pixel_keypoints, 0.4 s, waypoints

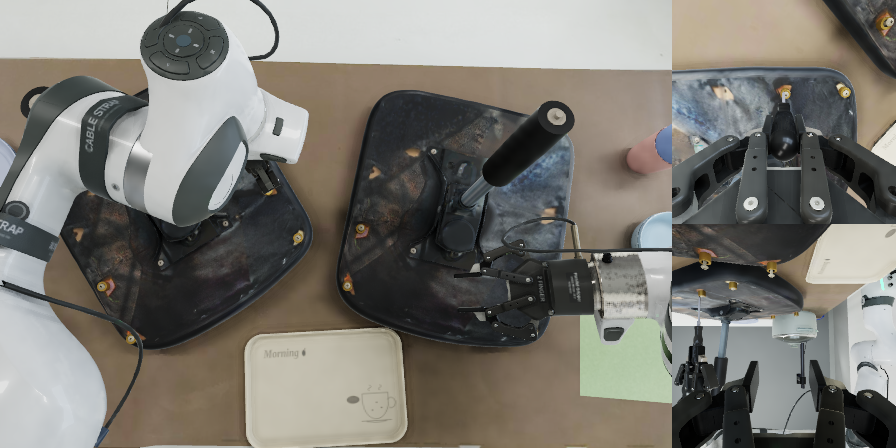R 187 101 631, -91 12 39, 6 99 -16, 45. L -124 -92 681, -1 15 99, 52 85 -12, 26. Camera 874, 1 -15 -99

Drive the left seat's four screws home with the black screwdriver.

R717595501624571500629634501 L406376492424423496418408491
